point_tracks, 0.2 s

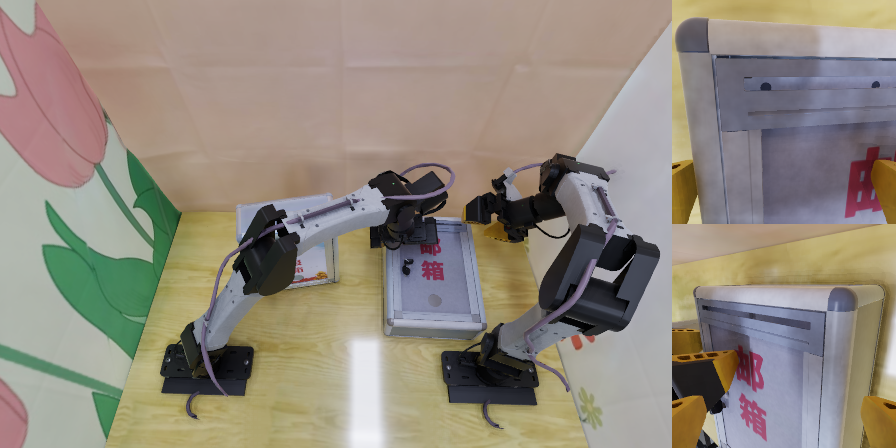R 323 3 839, -60 25 76, 79 36 50, 82. L 163 38 881, 24 34 91, 97 -8 -22, 94. Camera 873, -2 -53 -85
0: (530.5, 210.5, 0.748)
1: (464.2, 217.0, 0.813)
2: (490.7, 233.0, 0.864)
10: (400.2, 222.4, 0.772)
11: (428.7, 237.9, 0.868)
12: (380.4, 241.5, 0.894)

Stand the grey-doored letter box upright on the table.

0: (530.6, 210.5, 0.748)
1: (464.2, 217.0, 0.813)
2: (490.6, 233.0, 0.864)
10: (400.5, 222.5, 0.771)
11: (429.1, 238.1, 0.867)
12: (380.8, 241.5, 0.893)
